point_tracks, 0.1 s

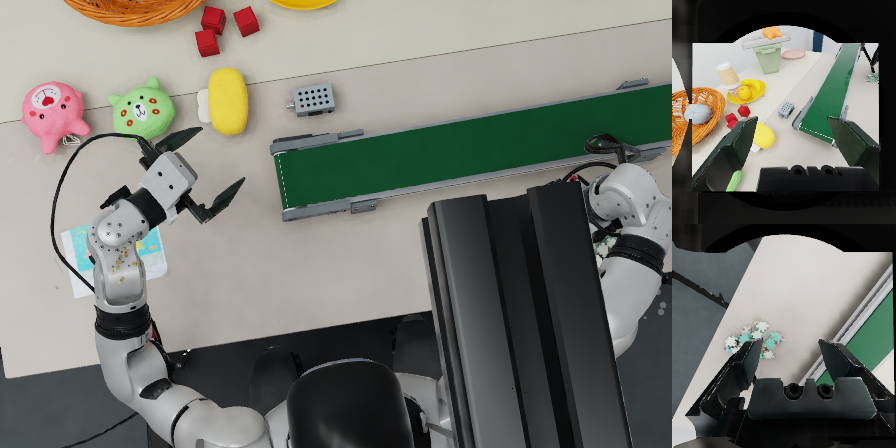R 309 -9 1171, -22 15 96, -66 -75 -4, 66. L -154 -85 1079, 69 -58 43, 65 76 -2, 82. Camera 1240, 0 -16 -99
0: (602.0, 203.0, 1.056)
1: (576.5, 240.7, 1.173)
2: (536.8, 194.7, 1.170)
10: (143.1, 211.4, 1.027)
11: (242.0, 187.9, 1.078)
12: (190.9, 128.1, 1.080)

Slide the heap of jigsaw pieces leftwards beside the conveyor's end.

0: (606.8, 215.9, 1.068)
1: (601.7, 248.8, 1.183)
2: (551.8, 212.7, 1.189)
